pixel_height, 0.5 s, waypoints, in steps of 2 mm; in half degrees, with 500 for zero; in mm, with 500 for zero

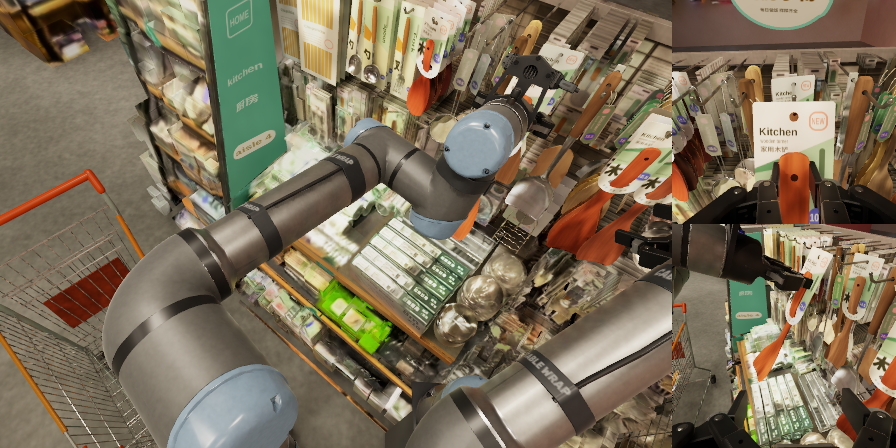R 445 468 315, -44 53 72, 86 1 51, 88. L 339 464 564, 54 41 74, 80 3 -60, 30. Camera 1884, 1 84 55, 100 -1 0

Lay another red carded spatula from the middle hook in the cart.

R635221708 L515113712501500499471
